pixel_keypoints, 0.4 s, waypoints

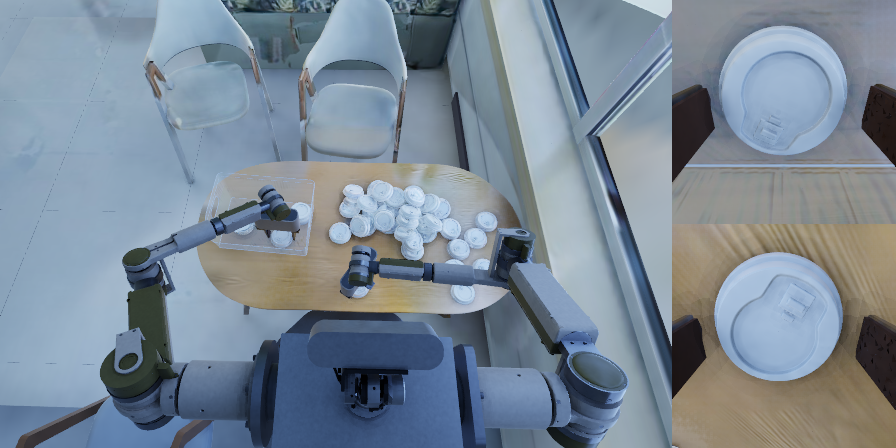R 70 201 1274, 1 43 90, -59 73 -34, 84. L -195 38 1353, 1 43 90, 99 9 -5, 84. Camera 1268, -1 -43 -90

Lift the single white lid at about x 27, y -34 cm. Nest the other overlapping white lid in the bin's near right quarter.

R522567475529567478512603477 L440487477459512479431508479
